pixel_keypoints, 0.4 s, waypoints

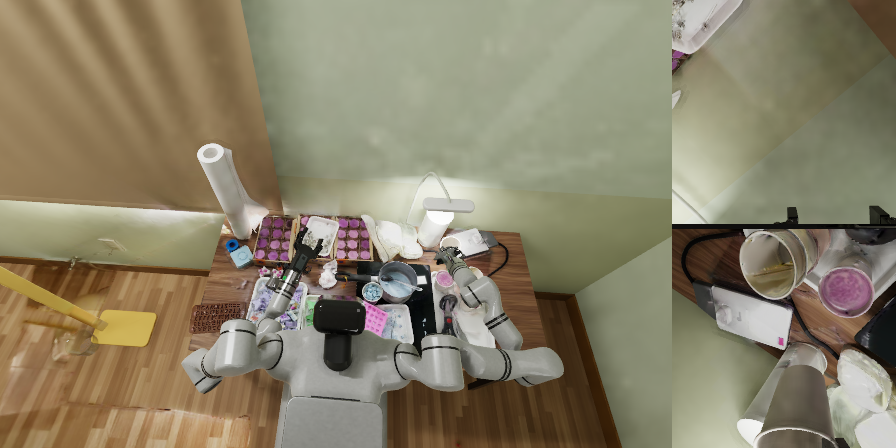R 378 92 1239, 1 -28 96, -85 50 16, 4. L -80 43 1185, 41 -84 36, -69 -54 -47, 65. Camera 1347, 1 -53 -85

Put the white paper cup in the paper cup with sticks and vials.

R637565489631550491627550490 L461565500467508498487529502
